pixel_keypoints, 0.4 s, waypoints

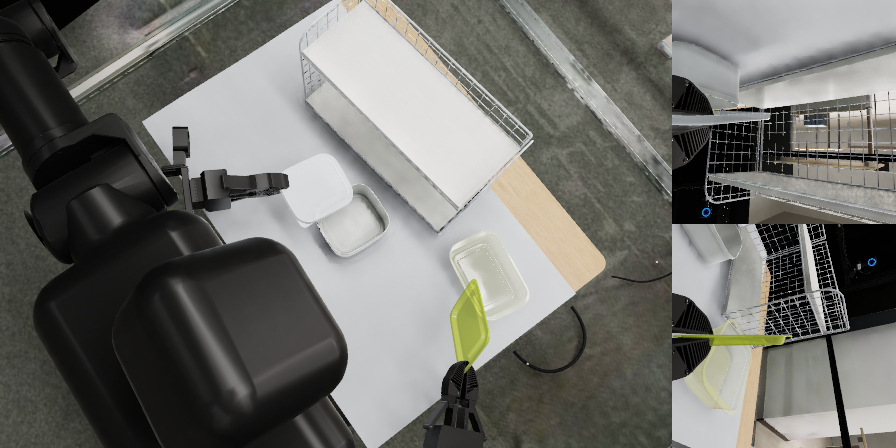R 214 246 950, 20 -92 34, 95 26 16, 2. L -100 -75 1029, 97 -13 21, 17 -23 -96, 7. Camera 1098, 0 -21 -98

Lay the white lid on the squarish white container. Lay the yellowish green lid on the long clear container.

R626804497630692496636695501 L394469495461453497460458491
